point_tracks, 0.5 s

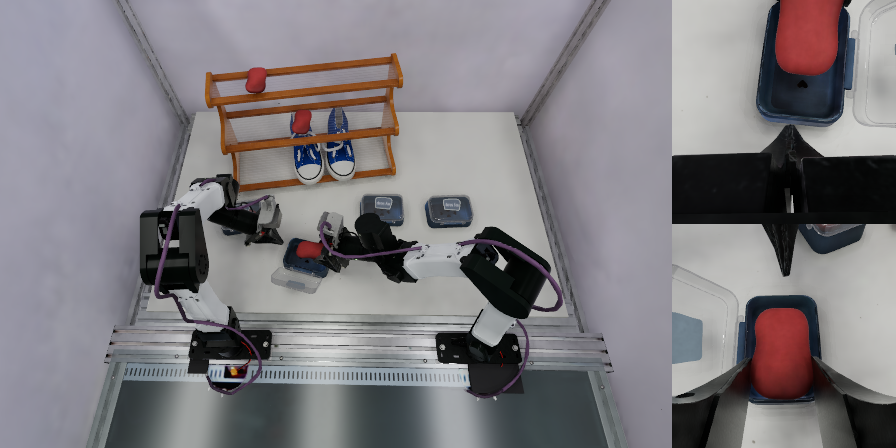R -43 68 955, -89 -6 45, 28 -85 44, 50. L -149 45 988, 84 35 41, -12 87 -47, 0. Camera 960, -1 -47 -88
0: (362.6, 255.2, 0.901)
1: (315.3, 262.7, 0.940)
2: (323.5, 238.7, 0.970)
10: (236.8, 225.3, 0.938)
11: (279.1, 244.2, 0.983)
12: (280.6, 237.5, 0.993)

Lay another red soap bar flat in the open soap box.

0: (348.8, 255.5, 0.938)
1: (302.7, 263.5, 0.973)
2: (313.2, 236.5, 1.009)
10: (236.8, 225.2, 0.938)
11: (279.1, 244.1, 0.983)
12: (280.6, 237.4, 0.993)
